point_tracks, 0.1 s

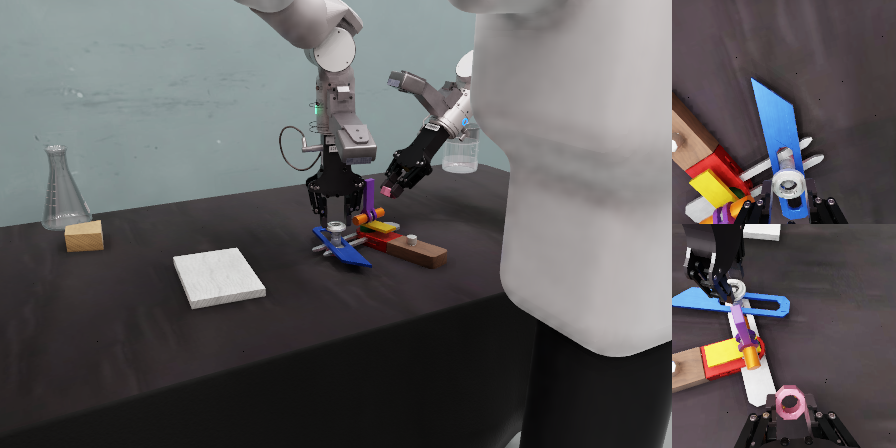R 100 -65 1052, -62 78 -6, -46 -30 84, 27. L 0 -5 937, 0 94 35, -97 8 -22, 32. Camera 366, 0 -94 -34
0: (433.3, 136.0, 1.060)
1: (399.4, 191.2, 1.032)
2: (385.1, 184.6, 1.072)
10: (335.7, 146.7, 0.895)
11: (319.6, 222.3, 0.931)
12: (351.6, 219.7, 0.943)

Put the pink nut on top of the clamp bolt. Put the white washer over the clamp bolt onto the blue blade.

0: (433.3, 136.0, 1.060)
1: (395.2, 189.2, 1.044)
2: (389.2, 186.5, 1.060)
10: (335.8, 150.3, 0.898)
11: (329.7, 224.8, 0.937)
12: (341.9, 223.8, 0.941)
